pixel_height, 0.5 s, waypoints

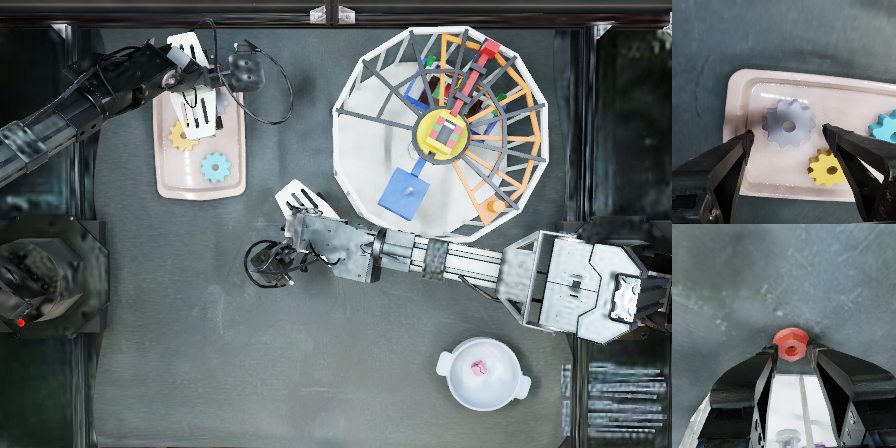R -7 877 -16, 8 100 5, -63 1 78, 23. L -203 868 179, 10 100 2, 19 0 -98, 62. Camera 897, 1 100 -3, 100 -1 0

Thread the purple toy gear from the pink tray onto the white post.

R327218019500500500490 L210102013498500502499
